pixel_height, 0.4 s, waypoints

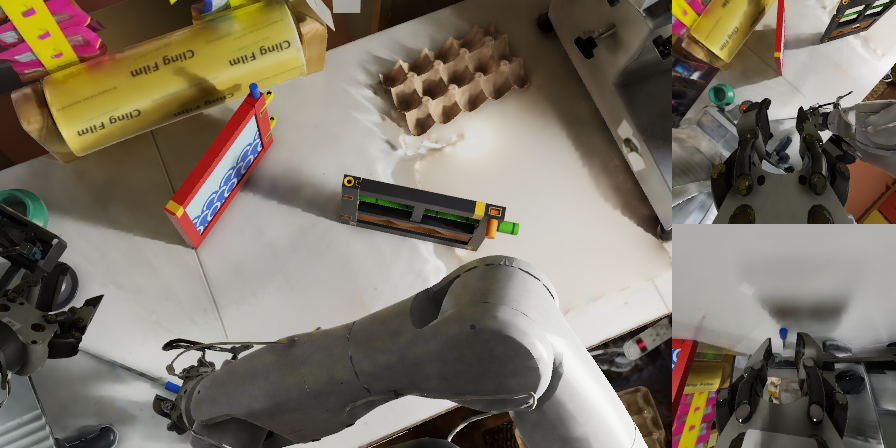R -216 1035 88, -44 88 18, -37 0 -93, 32. L -269 747 160, 29 76 57, 89 0 -46, 32. Camera 1063, 0 95 30, 100 0 0

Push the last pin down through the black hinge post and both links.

R179390016500500500497 L077296315500500500501
